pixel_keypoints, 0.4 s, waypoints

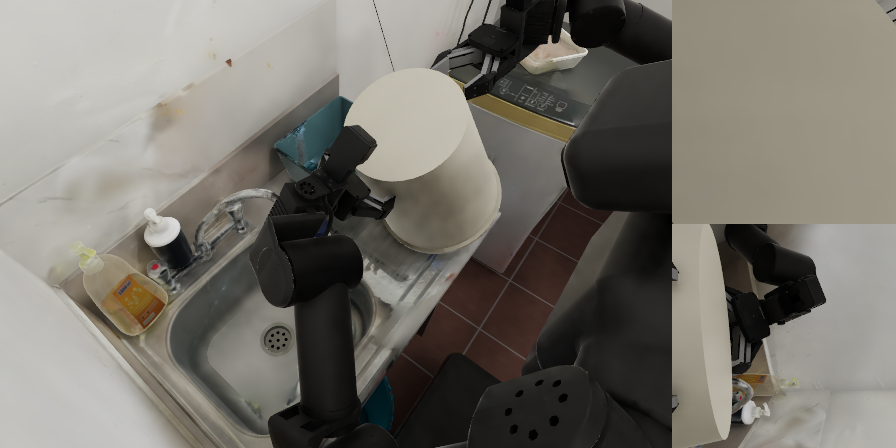R 193 -239 679, -78 61 -13, -56 -60 57, 70. L 64 -87 714, 58 -34 74, 69 69 -22, 107. Camera 933, -1 -58 -81

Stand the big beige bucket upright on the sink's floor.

R662229489629306497595278488 L497458505562460500514393498
